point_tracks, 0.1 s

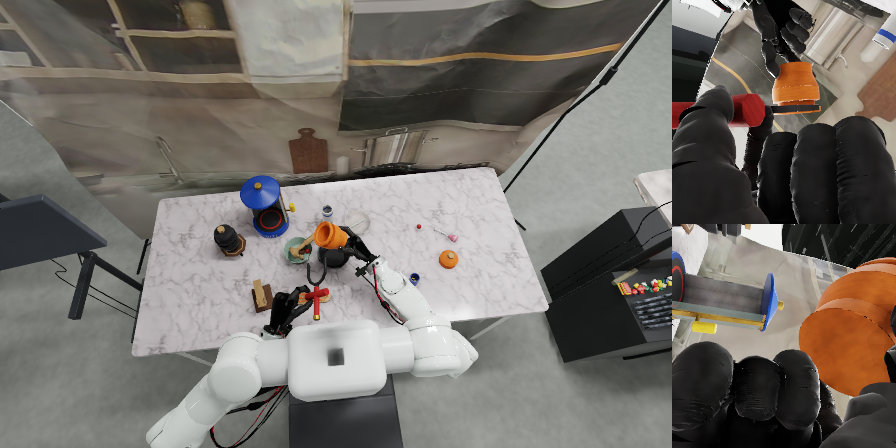R 2 63 1247, -83 -16 -53, 27 72 -64, 60, tips -17 -115 208, -21 -188 196, -12 -132 120, 20 -127 119, 24 -145 107. L -86 235 1147, 96 -28 5, -28 -94 18, 21, tips -10 141 207, -4 164 191, -15 134 118, 3 130 109, 11 131 104. Camera 1367, -3 -48 -88
0: (363.2, 245.9, 1.310)
1: (333.5, 233.3, 1.272)
2: (339.5, 250.2, 1.221)
3: (-0.017, -0.115, 0.208)
4: (-0.021, -0.188, 0.196)
5: (-0.012, -0.132, 0.120)
6: (0.020, -0.127, 0.119)
7: (0.024, -0.145, 0.107)
10: (274.2, 306.4, 1.141)
11: (308.1, 289.7, 1.151)
12: (311.4, 301.9, 1.143)
13: (-0.010, 0.141, 0.207)
14: (-0.004, 0.164, 0.191)
15: (-0.015, 0.134, 0.118)
16: (0.003, 0.130, 0.109)
17: (0.011, 0.131, 0.104)

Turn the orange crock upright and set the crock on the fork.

0: (363.4, 246.4, 1.311)
1: (335.2, 238.2, 1.260)
2: (338.0, 245.9, 1.236)
10: (283.2, 297.6, 1.146)
11: (317.7, 284.6, 1.149)
12: (319.3, 290.6, 1.145)
13: (-0.011, 0.141, 0.207)
14: (-0.005, 0.165, 0.192)
